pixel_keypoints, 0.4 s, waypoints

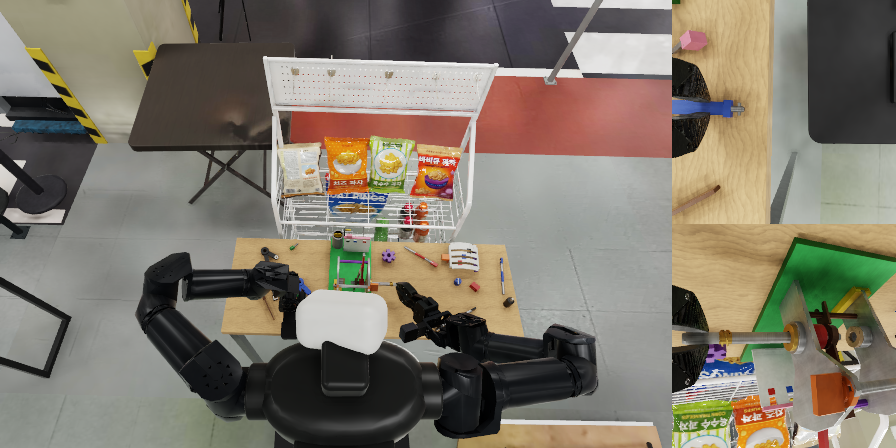R 212 210 1351, -47 -45 76, 3 -87 -50, 11. L -134 308 1353, -1 49 87, -100 -3 0, 12. Camera 1347, 1 -50 -86

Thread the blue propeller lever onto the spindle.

R585625500562596498563589502 L451601439456624441461622440
